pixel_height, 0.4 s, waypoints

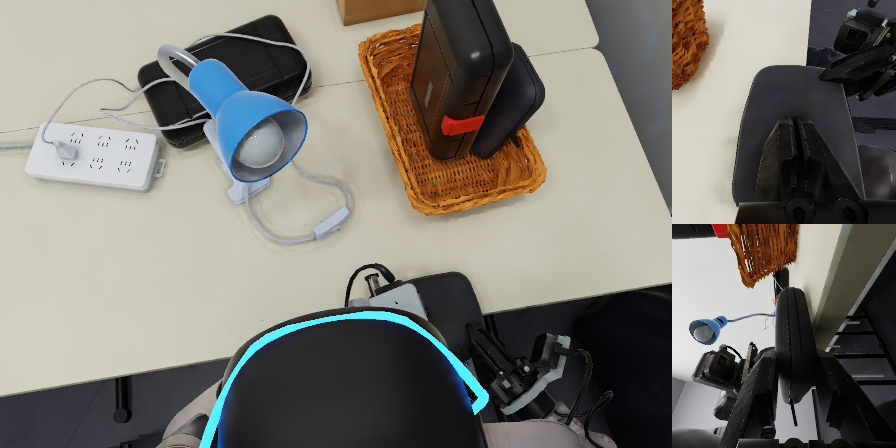R 178 675 83, -61 3 79, 2 100 -2, 28. L 111 651 105, 80 54 27, 31 2 -95, 4. Camera 689, 0 94 33, 100 0 0

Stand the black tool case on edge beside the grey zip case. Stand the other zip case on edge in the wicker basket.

R469332014500500500472 L408304063497498502499
